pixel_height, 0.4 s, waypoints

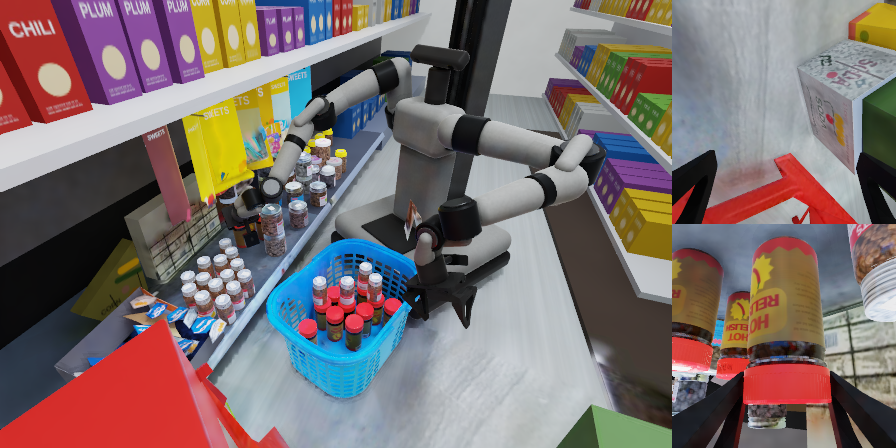R -324 634 941, -33 74 58, -86 2 -52, 51. L 222 551 464, 30 88 -36, 66 -47 -59, 89. Camera 761, 0 56 83, 100 0 0

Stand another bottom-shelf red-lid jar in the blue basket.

R242213188508488497460 L445318211500500500499
